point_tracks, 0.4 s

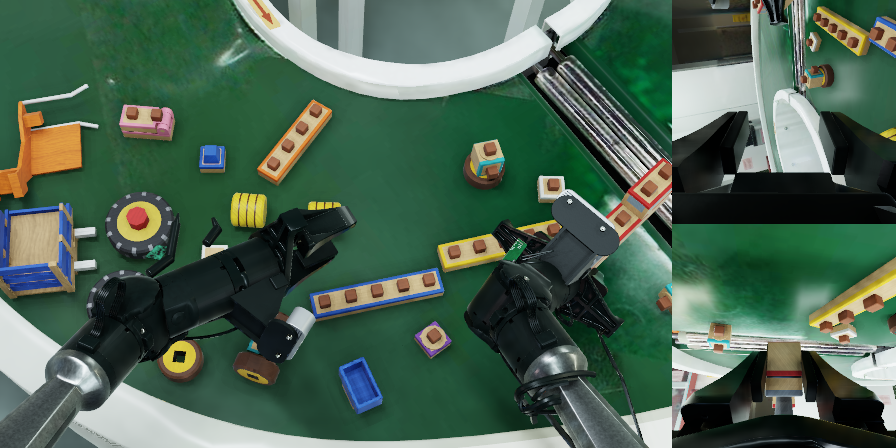R 277 46 1024, 52 -13 85, -68 -66 32, 31. L 3 10 921, 80 -33 50, -29 50 81, 52. Camera 1019, 0 -43 -90
0: (544.7, 283.4, 0.923)
1: (595.4, 279.2, 1.016)
2: (561.0, 249.2, 1.032)
10: (238.9, 275.8, 0.862)
11: (328.7, 250.6, 0.951)
12: (349.4, 216.2, 0.892)

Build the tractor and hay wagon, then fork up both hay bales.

0: (534.5, 303.9, 0.962)
1: (575.0, 291.2, 1.060)
2: (562.1, 279.8, 1.067)
10: (238.8, 275.8, 0.862)
11: (328.8, 250.4, 0.950)
12: (349.2, 216.4, 0.893)
